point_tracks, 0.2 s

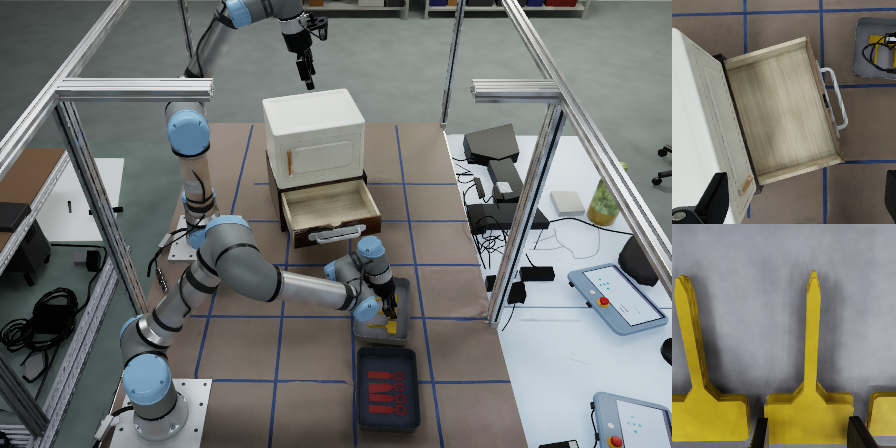R 193 293 1850, 30 72 62, 11 -67 73, 47. L -71 -424 1640, 26 71 65, -1 68 -74, 87. Camera 1490, 0 -74 -68
0: (384.3, 287.7, 1.775)
1: (392.9, 318.7, 1.825)
2: (393.5, 303.2, 1.874)
10: (300.0, 45.0, 1.562)
11: (311.4, 91.1, 1.601)
12: (312.9, 73.5, 1.680)

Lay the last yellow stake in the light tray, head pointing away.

0: (384.3, 287.7, 1.775)
1: (392.9, 320.4, 1.820)
2: (393.6, 301.6, 1.879)
10: (300.0, 45.0, 1.562)
11: (311.3, 91.1, 1.601)
12: (312.9, 73.5, 1.680)
